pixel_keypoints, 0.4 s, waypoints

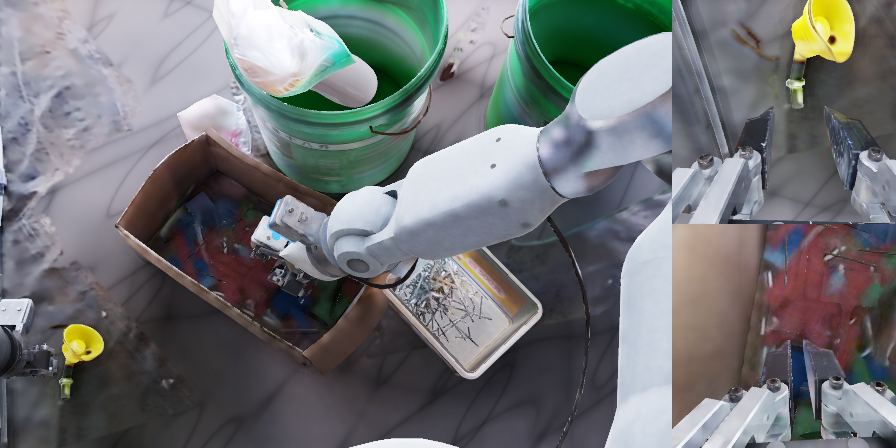R -93 77 1107, -44 23 87, 35 -84 40, 10. L -421 211 1073, 0 31 95, 100 -3 1, 33. Camera 1188, 0 -32 -95

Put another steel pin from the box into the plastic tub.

R423558569388591559396563560 L176701500227718500193719500
